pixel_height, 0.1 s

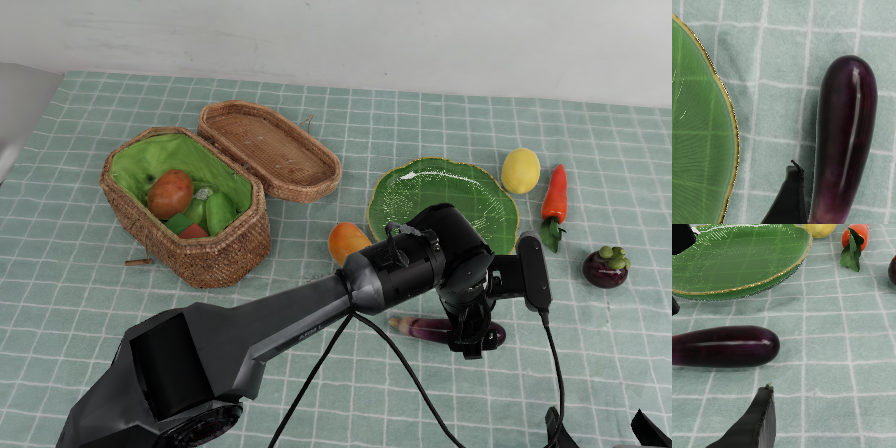R 299 622 152, -1 38 93, 100 9 -3, 99. L 174 613 287, 32 94 15, 0 15 -99, 73. Camera 739, 0 82 57, 100 0 0

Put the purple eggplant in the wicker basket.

R598423117500500500500 L481310130505504498501
